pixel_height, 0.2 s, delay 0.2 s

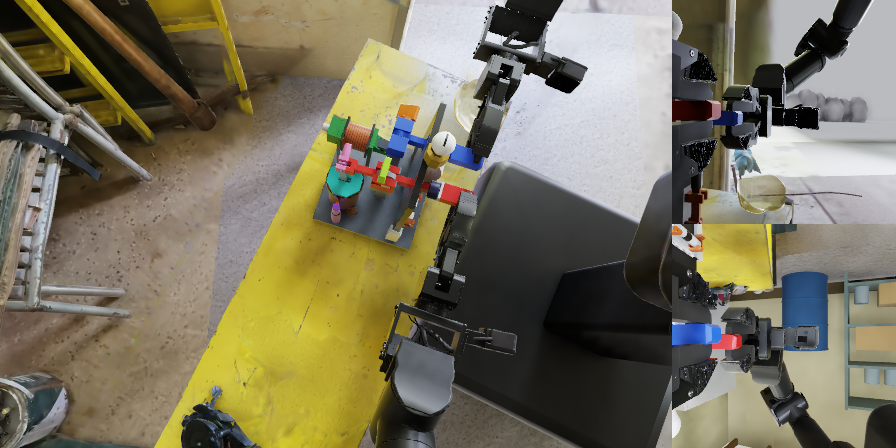R 220 712 249, -31 0 -95, 1 -100 0, 18. L 194 703 173, 33 -1 94, 3 100 0, 18. Camera 913, 0 98 20, 100 0 0

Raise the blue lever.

R478151222494500482482 L457207187506499519482
